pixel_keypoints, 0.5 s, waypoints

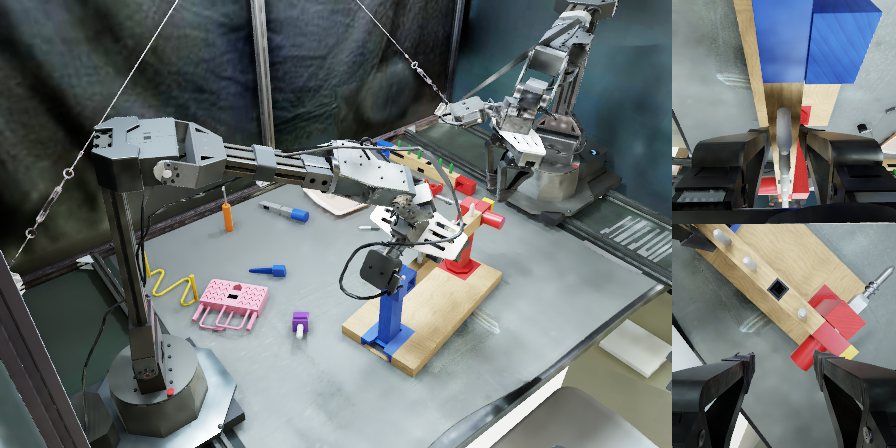R 267 -56 943, -22 83 52, -4 -54 84, 40. L 159 47 924, 32 45 83, -76 -41 51, 20. Camera 755, 0 -80 -60

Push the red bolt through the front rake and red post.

R668353533654466511629447499 L583492500592539495603547506
